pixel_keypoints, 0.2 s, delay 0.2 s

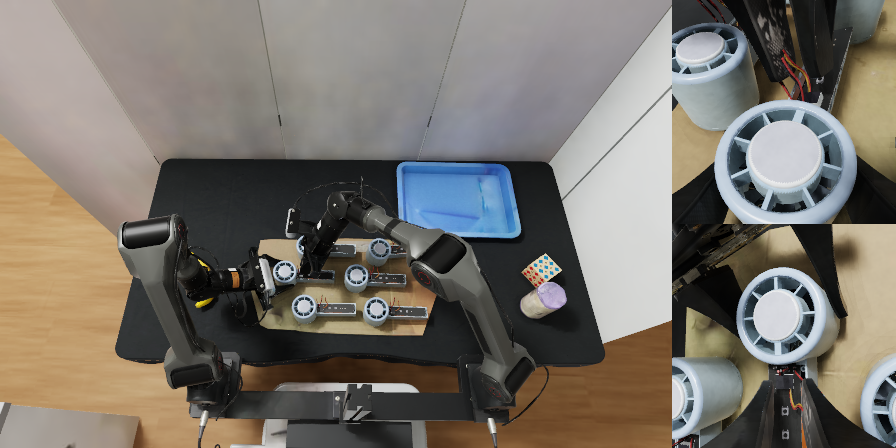R -78 107 1010, -44 68 59, 1 -65 76, 13. L -129 131 1040, 80 -1 59, 31 86 -40, 59. Camera 1013, 0 -46 -89

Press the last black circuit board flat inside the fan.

R489518504468574500469557506 L406584501451587509448568494
